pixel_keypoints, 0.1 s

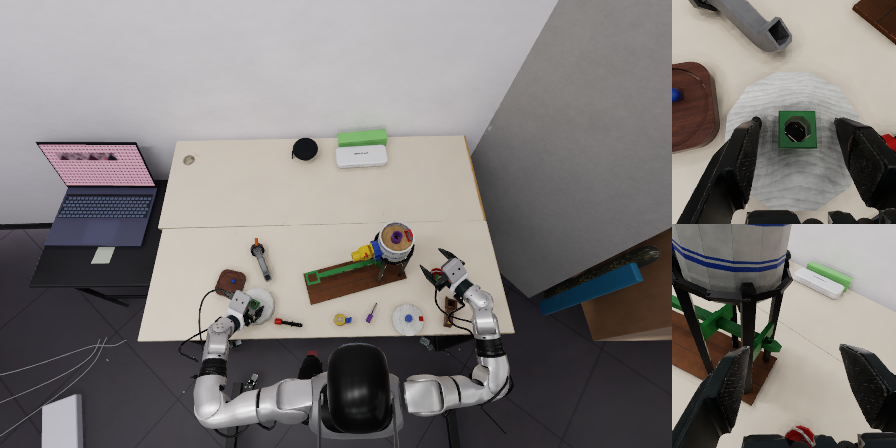R 277 102 968, -55 -58 60, 76 -64 8, 69. L -259 253 1061, 33 -26 91, 90 38 -22, 54. Camera 1116, -1 -44 -90

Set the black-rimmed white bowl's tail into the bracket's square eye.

R627596500583569500608537500 L395650502424624506414617498
